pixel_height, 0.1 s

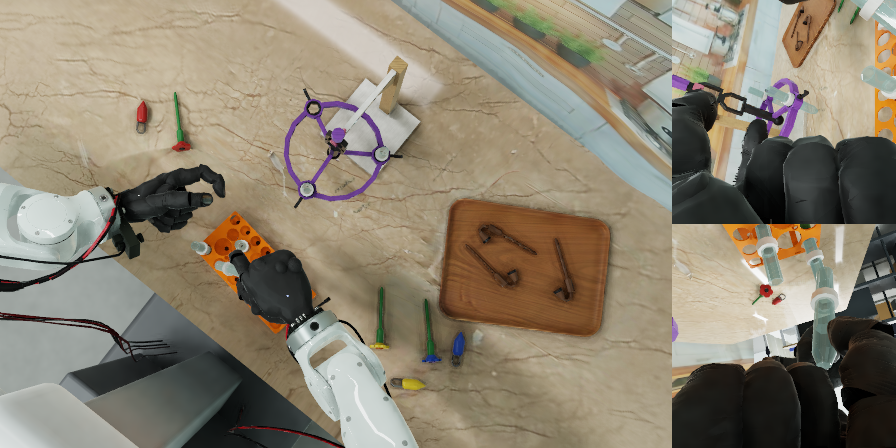R -147 1106 43, -75 65 11, 3 20 -98, 13, tips -23 -120 186, -7 -146 194, -24 -119 109, -11 -114 98, 0 -120 88. L -183 1082 156, 95 -26 -18, 31 86 40, 30, tips -44 132 201, -34 165 195, -32 128 106, -16 126 95, -5 130 83. Camera 1292, 0 99 11, 100 0 0

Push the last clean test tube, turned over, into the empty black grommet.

R241269190503509516487t500500500 L214197211500500500502t501500500i500500500
